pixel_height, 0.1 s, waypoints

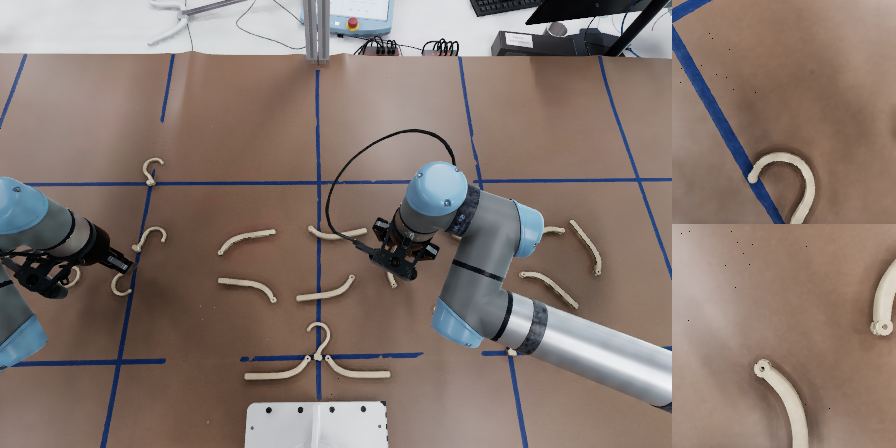R 154 763 230, 1 100 -1, -88 1 48, 31. L -432 764 199, 0 100 0, -88 0 48, 40. Camera 798, 2 93 36, 100 -2 0

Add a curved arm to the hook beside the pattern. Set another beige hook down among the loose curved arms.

R398250034500501500499 L122263034500501500499
